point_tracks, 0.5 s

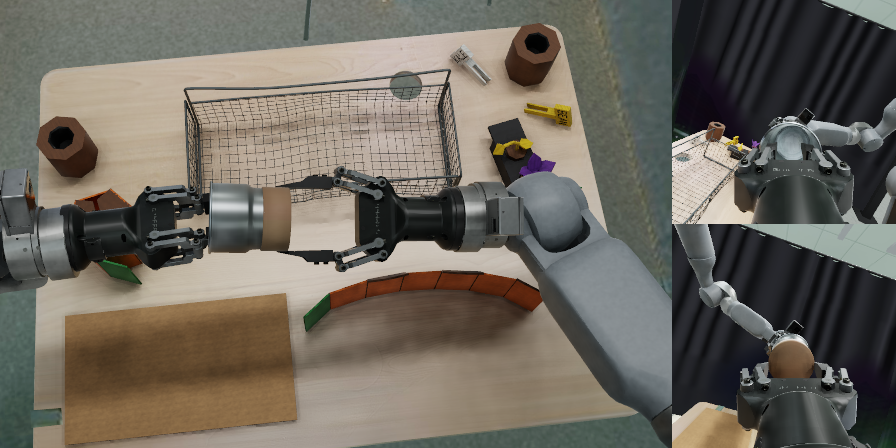R -55 -5 865, -98 0 -18, -1 -100 4, 67. L -91 -10 857, 98 -13 12, 18 74 -65, 37. Camera 1077, 0 -33 -94
0: (393.6, 219.2, 0.886)
1: (285.1, 260.1, 0.863)
2: (284.5, 179.1, 0.866)
10: (136.1, 229.7, 0.842)
11: (253.7, 234.7, 0.838)
12: (247.8, 195.8, 0.875)

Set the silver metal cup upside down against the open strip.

0: (392.9, 218.6, 0.885)
1: (284.2, 254.1, 0.862)
2: (283.6, 184.0, 0.864)
10: (137.4, 230.2, 0.842)
11: (254.1, 229.3, 0.844)
12: (250.0, 201.9, 0.870)
